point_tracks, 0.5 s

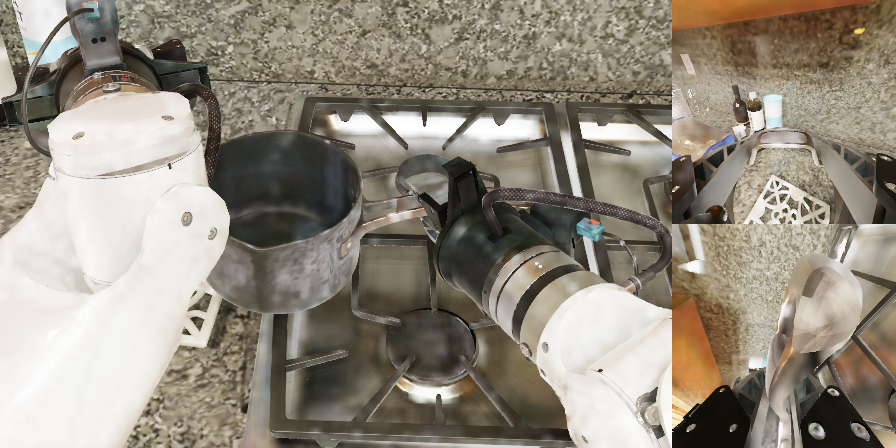R 65 -26 769, -44 -47 76, 27 74 61, 15. L -192 -129 734, -28 -41 87, 95 -21 21, 69. Camera 662, 0 -72 -69
0: (492.7, 264.7, 0.677)
1: (407.8, 177.8, 0.758)
2: (416.4, 208.7, 0.779)
10: (109.7, 109.8, 0.630)
11: (155.0, 56.9, 0.744)
12: (44.7, 75.8, 0.725)

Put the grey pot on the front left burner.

0: (662.0, 316.4, 0.646)
1: (560.5, 225.5, 0.733)
2: (563.4, 243.6, 0.745)
10: (133.9, 225.3, 0.700)
11: (149.2, 165.9, 0.810)
12: (95.2, 176.3, 0.800)
